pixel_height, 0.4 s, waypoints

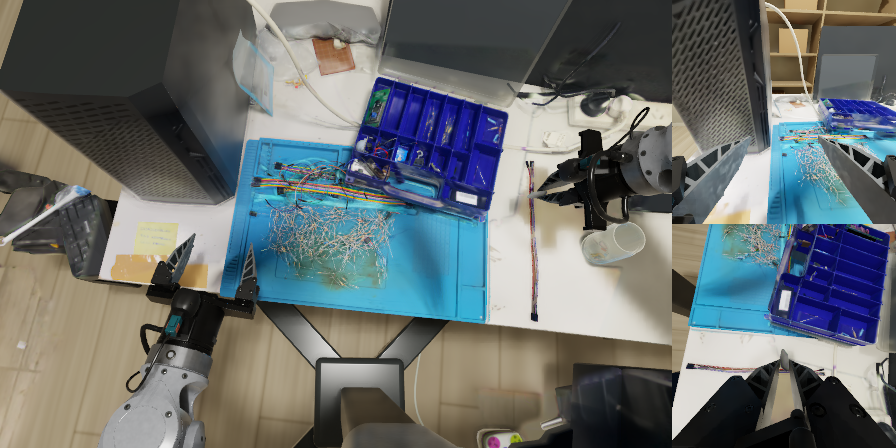R 333 635 227, -33 94 12, 5 -11 99, 9. L -158 608 134, 15 27 95, 99 -1 -16, 83. Camera 743, 1 96 27, 100 -1 0

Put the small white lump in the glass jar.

R620220120488512472491 L223247135
